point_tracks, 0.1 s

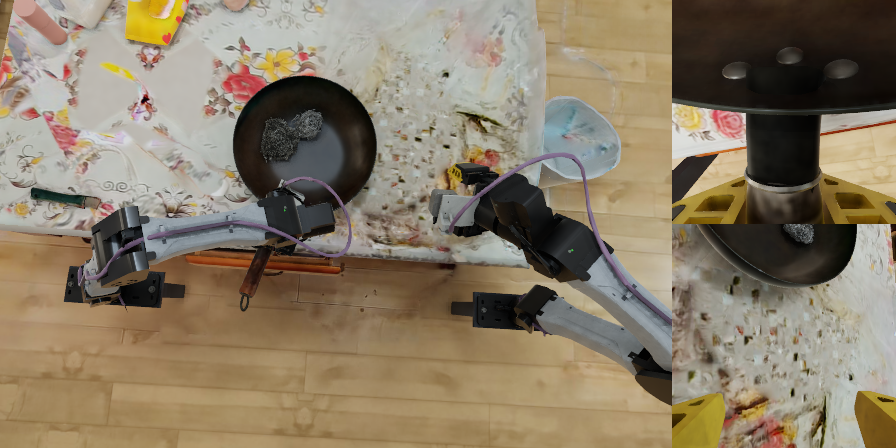R 214 -62 831, -49 -42 76, 10 -90 -42, 67. L -142 23 965, -23 9 97, 90 40 18, 26. Camera 1036, 4 -17 -98
0: (500.0, 216.9, 0.740)
1: (445.5, 212.2, 0.850)
2: (455.3, 168.9, 0.813)
10: (275.9, 230.6, 0.849)
11: (280.4, 238.8, 0.970)
12: (260.8, 230.3, 0.961)

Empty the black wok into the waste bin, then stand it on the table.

0: (487.4, 230.6, 0.742)
1: (432.1, 221.1, 0.847)
2: (436.3, 181.3, 0.799)
10: (289.8, 245.3, 0.839)
11: (292.5, 249.5, 0.959)
12: (284.6, 244.5, 0.958)
